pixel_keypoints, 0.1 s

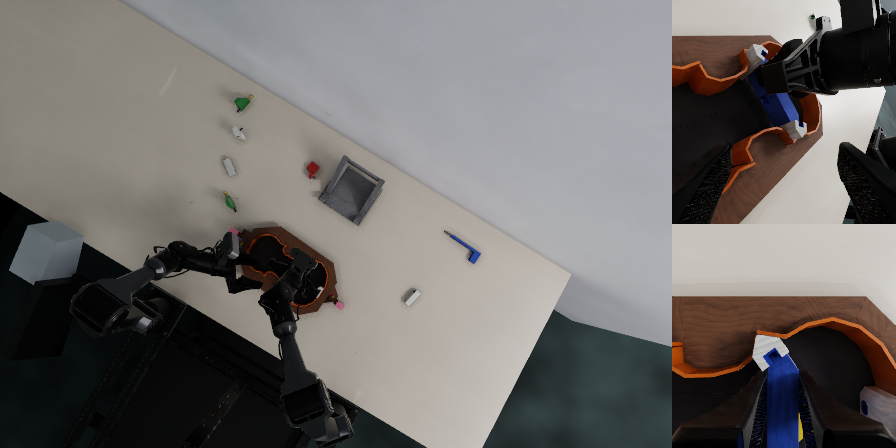R -102 135 1258, 20 -20 96, 82 57 -5, 21. L -227 140 1205, 84 26 48, 21 66 -73, 80. Camera 1314, -1 -8 -100

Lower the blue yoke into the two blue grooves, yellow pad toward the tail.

R454588509463565508469571508 L380560500422595497419553502
